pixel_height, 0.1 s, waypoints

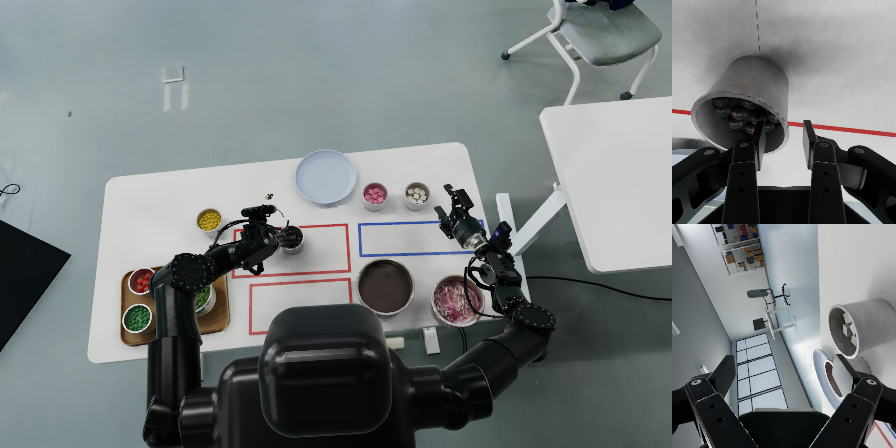R 276 1156 595, -40 19 89, -13 95 -27, 88. L -190 1246 506, 8 90 42, -99 12 -7, 34. Camera 1313, -2 91 40, 100 2 0

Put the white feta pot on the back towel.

L278238065499499500502
